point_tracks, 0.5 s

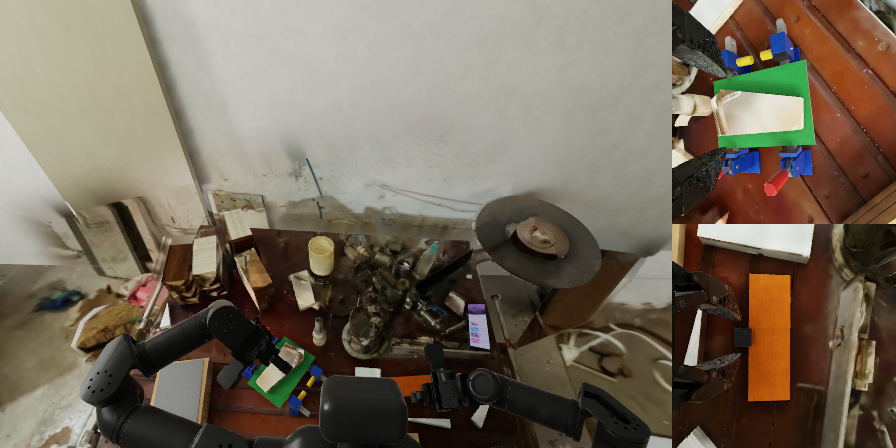R 284 552 1100, -2 51 86, 100 -4 5, 43. L -183 425 1089, 15 52 84, -76 -48 44, 84. Camera 1226, 1 -68 -74
0: (435.2, 394.3, 0.997)
1: (415.2, 398.2, 1.098)
2: (434.8, 396.8, 1.102)
10: (265.5, 350.5, 0.988)
11: (266.8, 348.3, 1.112)
12: (289.5, 369.6, 1.066)

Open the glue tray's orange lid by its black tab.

0: (434.2, 395.0, 1.006)
1: (414.3, 398.8, 1.108)
2: (434.0, 397.5, 1.111)
10: (265.5, 350.6, 0.988)
11: (266.7, 348.2, 1.112)
12: (289.5, 369.7, 1.066)
